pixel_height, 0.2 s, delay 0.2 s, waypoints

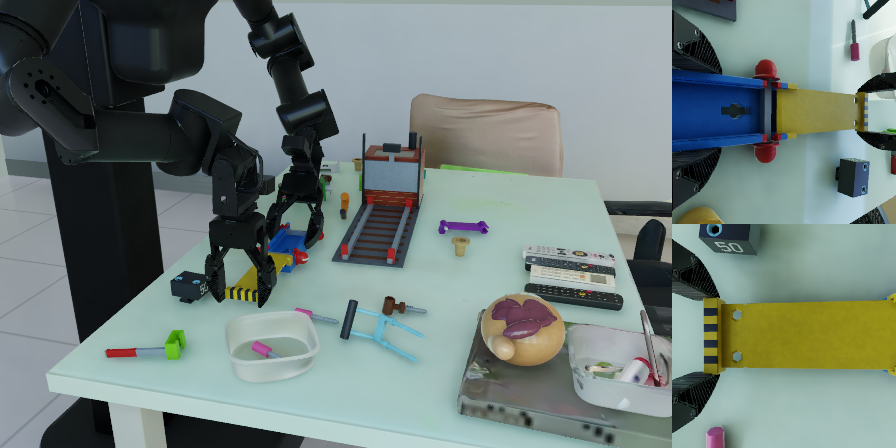R -167 530 976, -1 100 -1, 97 1 -25, 68. L -100 537 1241, -18 71 -68, -97 0 25, 68. Camera 556, 0 37 93, 100 0 0

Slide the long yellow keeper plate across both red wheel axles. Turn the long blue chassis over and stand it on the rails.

R244296026500500500459 L290242020500501499459
